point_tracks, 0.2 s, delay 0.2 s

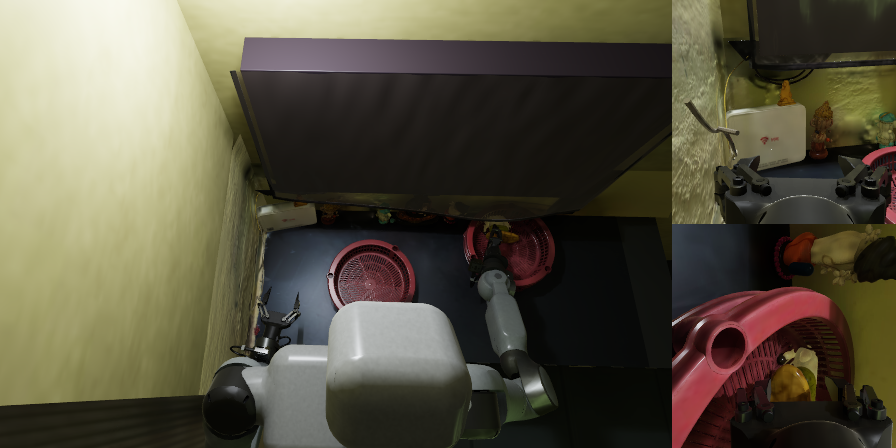R 572 32 1551, 28 -52 81, 4 -84 -55, 62. L -164 213 1351, 19 -79 58, 98 18 -7, 89. Camera 1540, -1 -36 -93
0: (493.3, 251.5, 1.454)
1: (489.9, 242.0, 1.573)
2: (495.4, 223.4, 1.528)
10: (274.1, 326.3, 1.281)
11: (301.2, 294.3, 1.347)
12: (267.7, 287.8, 1.354)

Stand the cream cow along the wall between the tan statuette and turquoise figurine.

0: (494.0, 249.7, 1.457)
1: (490.6, 240.5, 1.577)
2: (496.1, 221.7, 1.532)
10: (274.1, 326.2, 1.281)
11: (301.2, 294.3, 1.347)
12: (267.7, 287.8, 1.354)
